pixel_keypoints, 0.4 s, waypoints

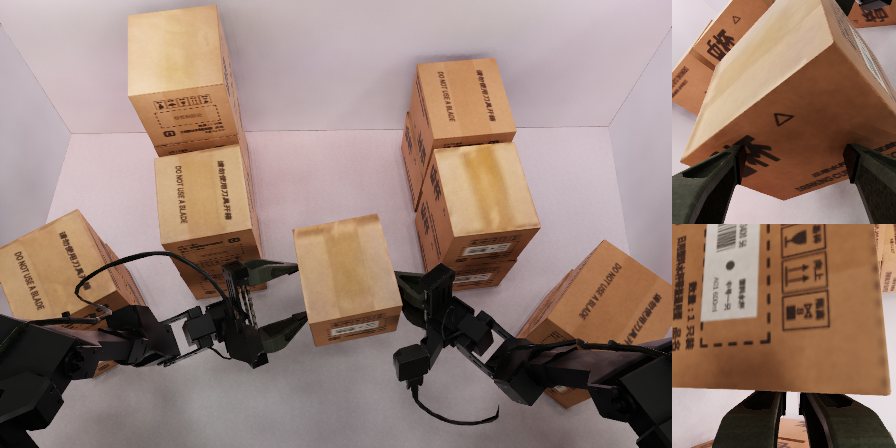R 87 82 870, -65 -46 61, -10 -74 -66, 6. L -56 103 864, 86 -28 42, 17 95 28, 69. Camera 985, 0 -44 -90

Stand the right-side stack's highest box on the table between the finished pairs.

R598686571540631561539618565 L401681579477685570468608575
